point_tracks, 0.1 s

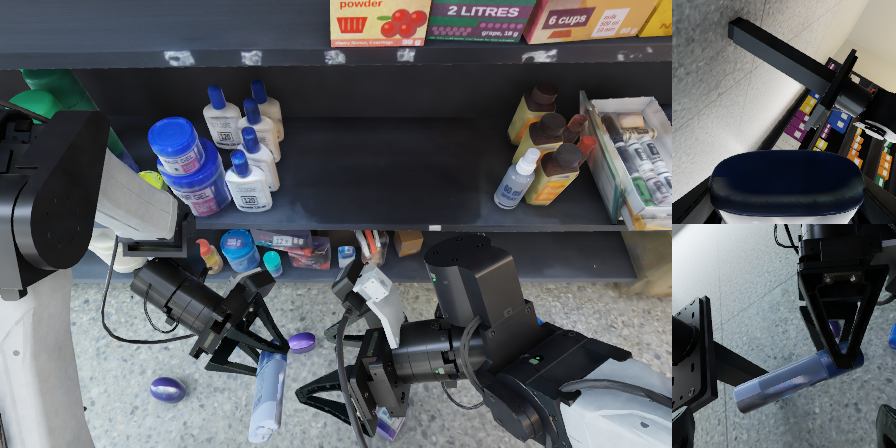R -13 148 442, -89 23 40, 28 -42 87, 89. L -86 172 536, 82 57 3, 48 -66 -57, 58. Camera 554, 0 -53 -85
0: (434.1, 350.0, 0.394)
1: (306.5, 402.2, 0.395)
2: (337.9, 329.7, 0.489)
10: (192.7, 304.4, 0.532)
11: (281.7, 341.8, 0.514)
12: (258.1, 370.6, 0.558)

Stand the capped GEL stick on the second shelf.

0: (420.4, 341.6, 0.424)
1: (301.4, 398.3, 0.403)
2: (319.9, 328.2, 0.502)
10: (189.8, 298.8, 0.512)
11: (273.0, 350.2, 0.504)
12: (264.4, 358.2, 0.531)
